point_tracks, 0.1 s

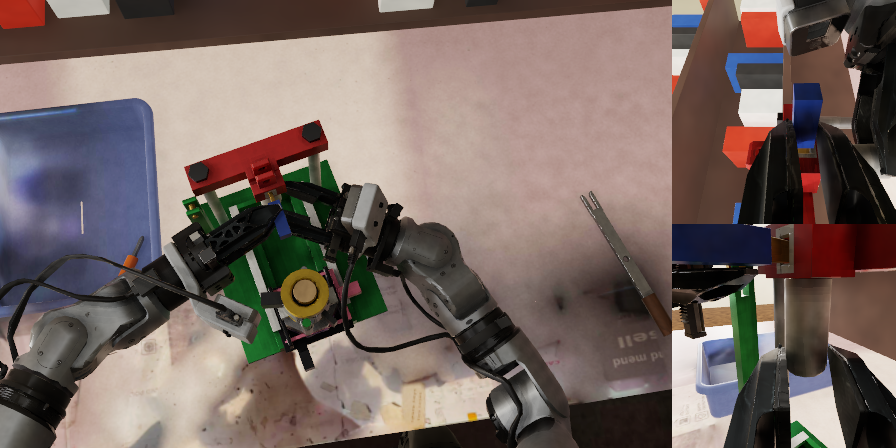R -63 -26 789, -93 -33 -13, 29 -92 27, 22. L -62 -9 729, 82 -55 15, 0 28 96, 12. Camera 899, 0 -27 -96
0: (381.6, 236.8, 0.805)
1: (269.2, 218.0, 0.783)
2: (281.6, 181.1, 0.794)
10: (165.1, 284.4, 0.711)
11: (272.8, 219.7, 0.744)
12: (270.0, 210.3, 0.714)

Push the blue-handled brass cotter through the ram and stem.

0: (381.8, 236.7, 0.805)
1: (272.7, 208.0, 0.786)
2: (278.6, 190.6, 0.791)
10: (162.8, 280.8, 0.711)
11: (269.3, 213.7, 0.740)
12: (267.4, 207.5, 0.721)
